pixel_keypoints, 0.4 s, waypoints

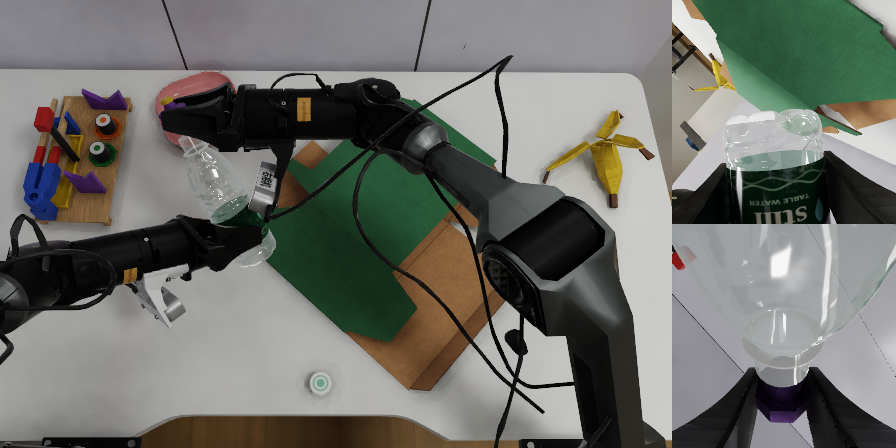R -178 -121 679, -100 0 1, -1 50 -86, 29. L -119 12 751, 79 -18 58, -61 -14 78, 56. Camera 856, 1 -39 -92

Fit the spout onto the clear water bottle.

R454354514351351496347361533 L310544500398510480411517522
